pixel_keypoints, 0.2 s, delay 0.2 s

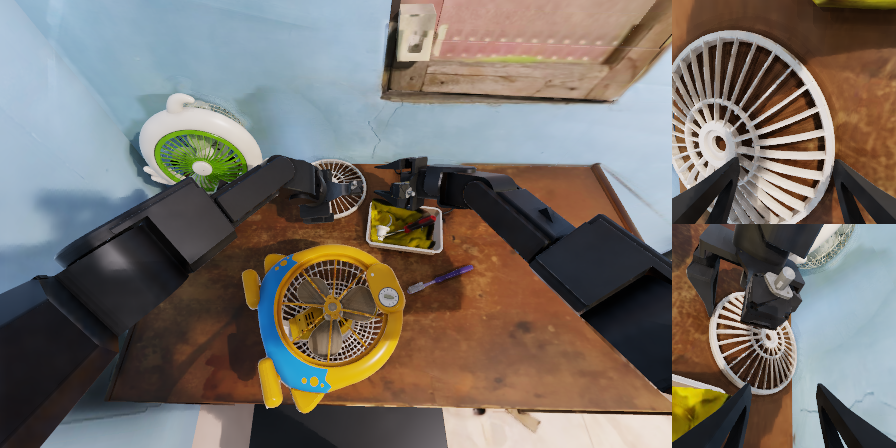R 96 -96 647, -81 -17 57, -1 -96 -29, 50. L -24 -50 722, 26 17 95, 4 98 -19, 71. Base. Camera 623, -1 -51 -86

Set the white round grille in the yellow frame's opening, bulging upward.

R599442500543456499544412502 L478450499495496500493446498 B500500500
